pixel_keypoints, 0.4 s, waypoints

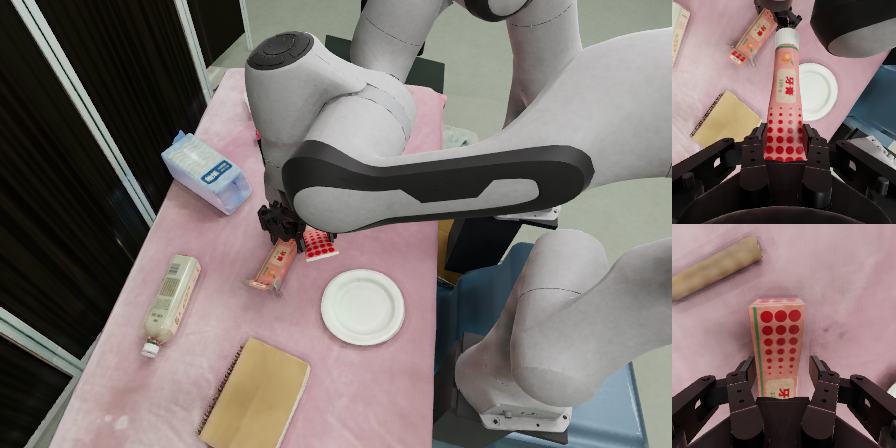R -113 45 1026, -6 69 72, 93 30 -22, 54. L -32 20 692, 7 58 81, 95 -29 13, 36. Camera 902, 0 -57 -82

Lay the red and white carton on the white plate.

R450480508437526507466541508 L471445500492513499469524502
